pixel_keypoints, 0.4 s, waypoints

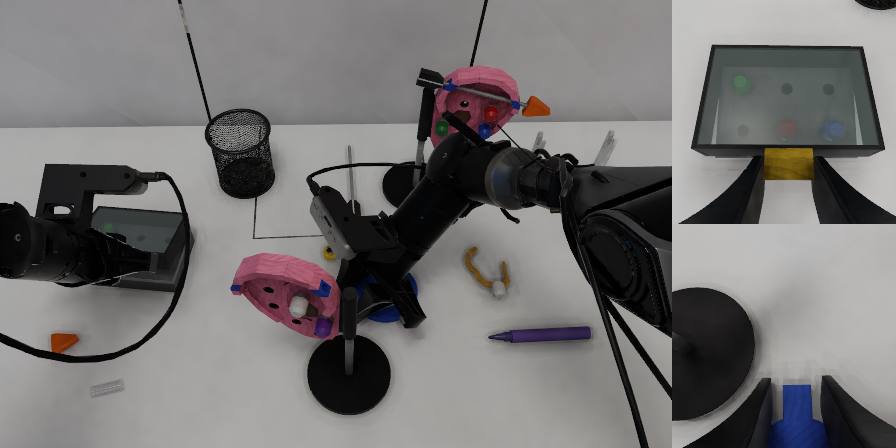R 12 101 698, -55 71 44, -44 -70 56, 30. L -266 42 664, 7 14 99, 99 8 -8, 30. Camera 623, -1 -62 -78

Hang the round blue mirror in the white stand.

R568522498518644502502601498 L219434484295464488258461487
